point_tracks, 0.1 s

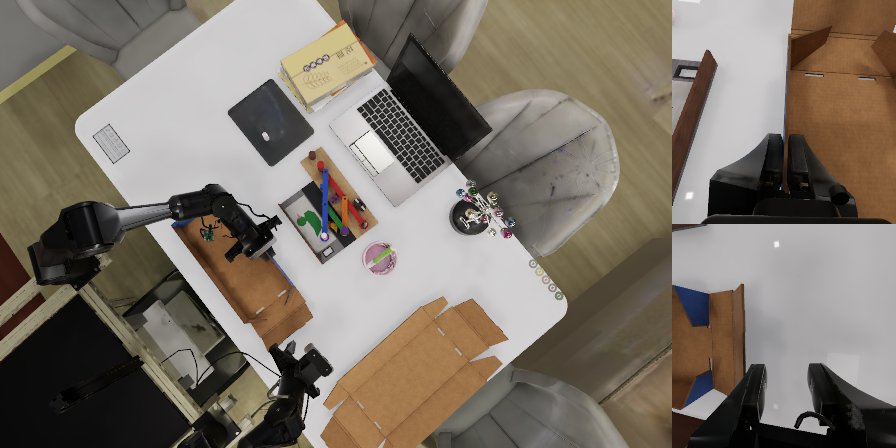R -94 320 974, 1 -29 96, 61 76 22, 34. L -178 77 1028, 40 60 69, -79 61 -8, 2. Camera 1063, 0 -9 -100
0: (292.5, 386.7, 0.859)
1: (291.0, 345.9, 0.968)
2: (304.9, 361.1, 0.980)
10: (241.8, 225.9, 0.944)
11: (264.3, 256.0, 1.027)
12: (271.2, 250.7, 1.029)

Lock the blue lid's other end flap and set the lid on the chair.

0: (292.8, 386.6, 0.862)
1: (290.6, 345.9, 0.970)
2: (304.5, 361.0, 0.983)
10: (241.7, 225.9, 0.946)
11: (264.3, 255.7, 1.029)
12: (270.5, 251.0, 1.031)
